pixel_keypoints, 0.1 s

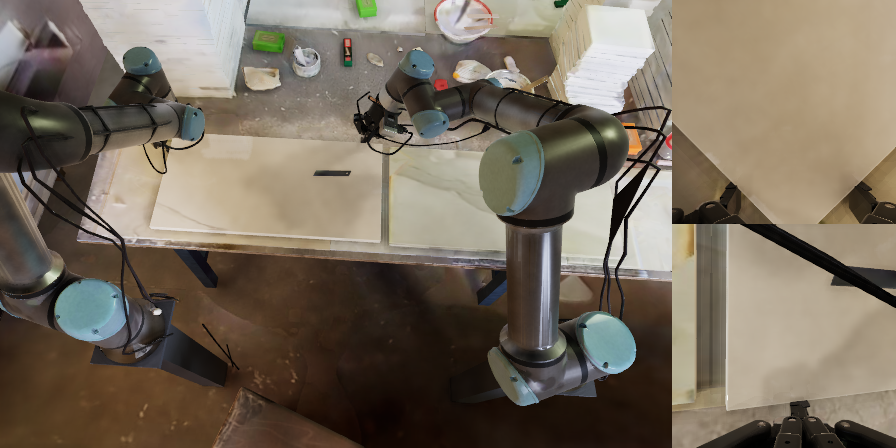R 80 -244 1277, -35 39 85, -93 -20 -30, 0. L -446 -237 1285, -2 43 90, -74 60 -30, 88. Camera 1064, 1 -43 -90

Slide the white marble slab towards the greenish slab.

R547338499533377500525373498 L334340498334394499362367497
